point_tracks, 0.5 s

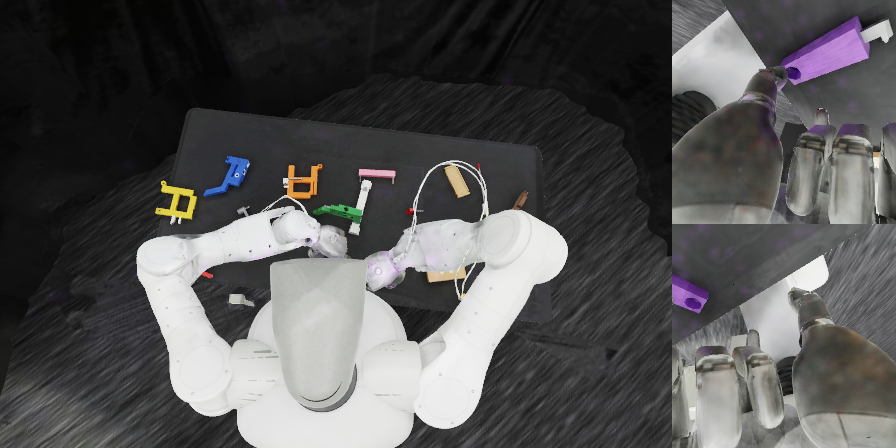R 116 173 1183, -1 30 95, 99 -15 6, 52, tips -51 -66 201, -49 -128 202, -24 -78 98, -3 -82 92, 18 -87 80. L -3 119 1239, 7 48 87, 97 -22 4, 52, tips -50 63 200, -49 125 200, -25 75 101, -5 78 96, 15 80 86. Camera 1288, -1 -30 -96
0: (381.7, 277.3, 1.068)
1: (364.6, 287.2, 1.181)
2: (389.5, 283.0, 1.185)
3: (-0.051, -0.066, 0.201)
4: (-0.049, -0.128, 0.202)
5: (-0.024, -0.078, 0.098)
6: (-0.003, -0.082, 0.092)
7: (0.018, -0.087, 0.080)
10: (331.9, 246.7, 1.134)
11: (346.9, 261.5, 1.241)
12: (323.2, 266.9, 1.237)
13: (-0.050, 0.063, 0.200)
14: (-0.049, 0.125, 0.200)
15: (-0.025, 0.075, 0.101)
16: (-0.005, 0.078, 0.096)
17: (0.015, 0.080, 0.086)

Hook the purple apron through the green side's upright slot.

0: (381.8, 277.3, 1.069)
1: (364.2, 287.2, 1.181)
2: (390.0, 283.0, 1.185)
4: (-0.048, -0.127, 0.202)
10: (332.9, 248.7, 1.137)
11: (347.5, 262.8, 1.244)
12: (322.7, 267.8, 1.241)
17: (0.015, 0.081, 0.086)
